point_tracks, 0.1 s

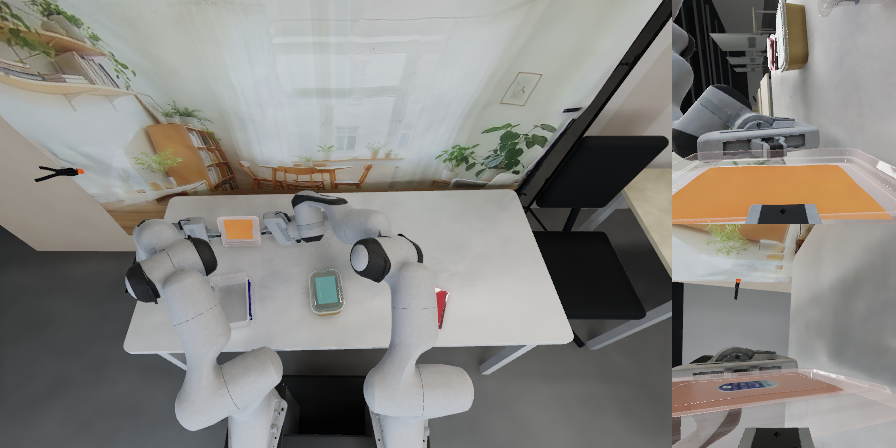R -283 29 1363, -98 16 14, 21 51 83, 0. L -453 39 1340, 98 0 18, -15 52 84, 0. Camera 1255, -1 -57 -82
0: (292.9, 226.7, 1.345)
1: (262.4, 230.2, 1.354)
2: (264.3, 232.8, 1.371)
10: (184.8, 234.5, 1.318)
11: (218.4, 235.5, 1.348)
12: (217.7, 232.9, 1.331)

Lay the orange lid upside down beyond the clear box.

0: (287.5, 225.7, 1.339)
1: (256.9, 228.7, 1.348)
2: (258.5, 233.0, 1.358)
10: (187.9, 233.4, 1.325)
11: (221.0, 236.0, 1.350)
12: (220.7, 231.7, 1.340)
